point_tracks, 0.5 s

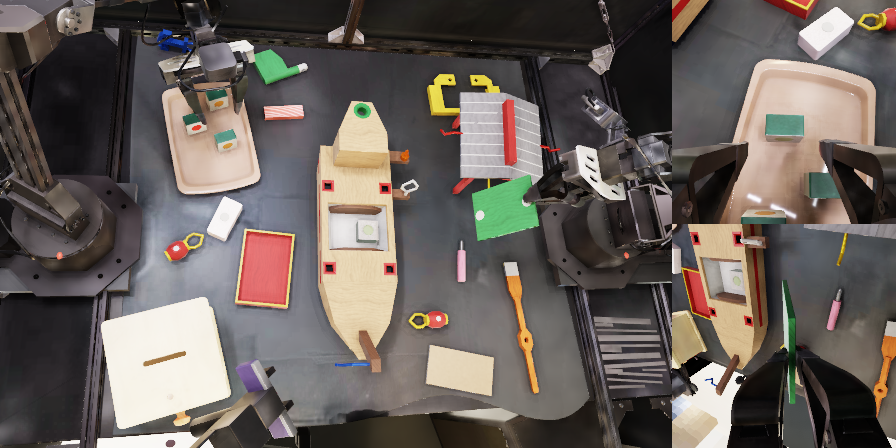R 297 -41 752, -67 21 71, 74 18 65, 5. L -203 -194 869, 9 79 61, -88 35 -33, 52. Camera 861, 18 -31 -93
0: (617.2, 174.7, 0.667)
1: (528.0, 195.2, 0.744)
2: (536.0, 198.8, 0.760)
10: (202.8, 43.9, 0.796)
11: (199.8, 119.0, 0.857)
12: (239.3, 107.7, 0.881)

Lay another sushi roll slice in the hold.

0: (617.1, 174.7, 0.667)
1: (528.8, 195.5, 0.746)
2: (535.2, 198.4, 0.759)
10: (197.4, 40.4, 0.806)
11: (196.8, 116.0, 0.864)
12: (236.8, 104.7, 0.884)
